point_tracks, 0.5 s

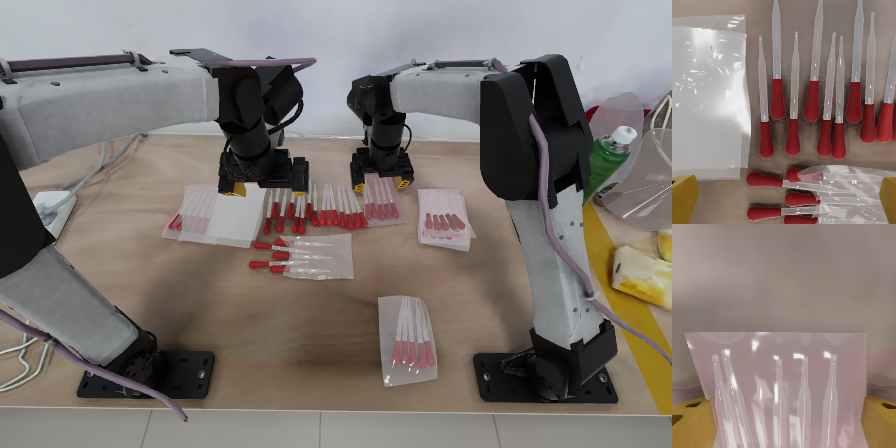R 96 -86 714, 1 54 84, 100 -7 3, 71. L -122 -62 588, 1 40 92, 100 -1 -1, 93. Camera 562, -2 -55 -83
0: (385.2, 145.0, 0.613)
1: (358.7, 186.8, 0.712)
2: (399.3, 184.0, 0.715)
10: (253.3, 150.1, 0.478)
11: (300.4, 189.8, 0.587)
12: (239.0, 190.3, 0.588)

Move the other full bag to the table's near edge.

0: (385.3, 145.0, 0.613)
1: (360.1, 186.6, 0.712)
2: (398.0, 184.0, 0.715)
10: (249.7, 148.9, 0.465)
11: (298.9, 188.8, 0.575)
12: (235.9, 189.1, 0.577)
